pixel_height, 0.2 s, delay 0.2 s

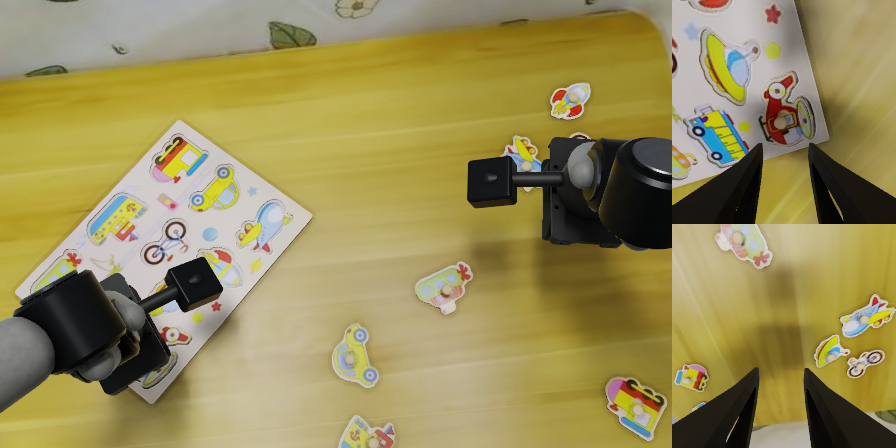R 231 746 251, 0 100 -2, 8 2 100, 35. L -211 813 131, 1 100 -1, 53 -2 -85, 35. Camera 869, 0 95 32, 100 0 0

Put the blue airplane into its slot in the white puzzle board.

R549181103500514501501 L093343102502521501501
